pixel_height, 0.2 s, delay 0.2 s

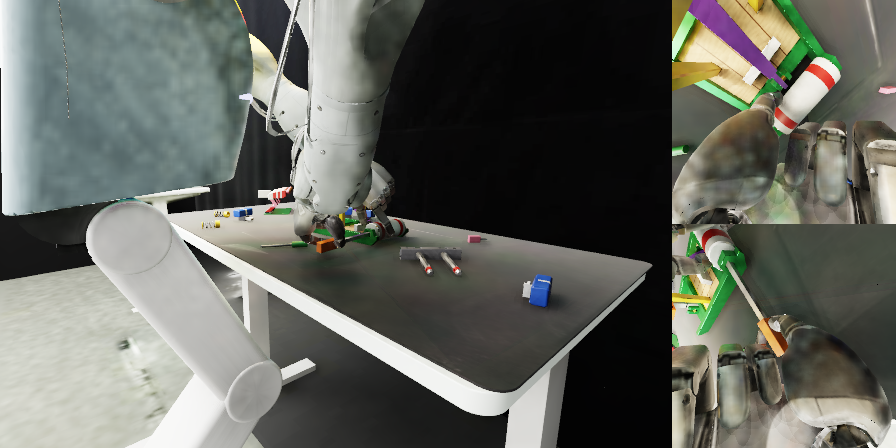R -5 176 693, 47 65 61, 75 8 -66, 12, tips -33 -86 198, -30 -102 197, -18 -75 101, 2 -78 93, 20 -85 82. L 105 168 808, 35 86 36, 72 1 -70, 41, tips -49 76 197, -50 128 199, -21 77 100, 0 79 94, 18 86 83. Camera 200, 0 19 98, 100 0 0

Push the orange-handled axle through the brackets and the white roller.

R335243025499498501488t500500500r500500500 L380228033500500500459i500500500
